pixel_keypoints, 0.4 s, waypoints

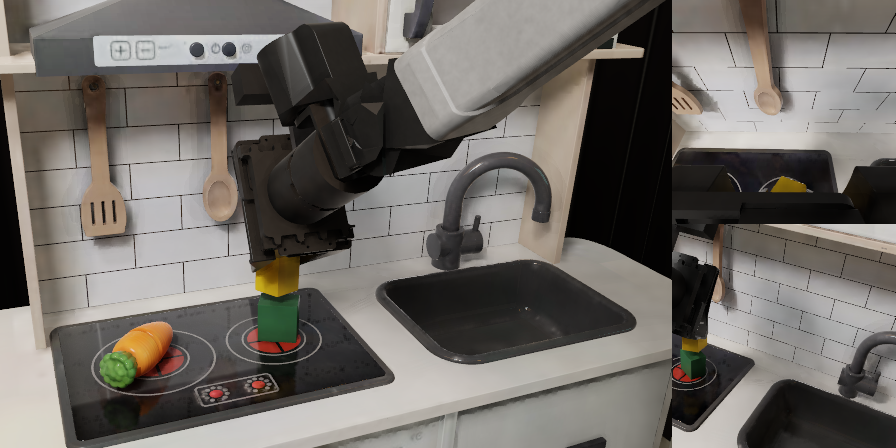R -55 34 670, -38 21 90, 91 -10 41, 35. Camera 358, 4 -93 -37

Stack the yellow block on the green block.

R488535507395587496489566516
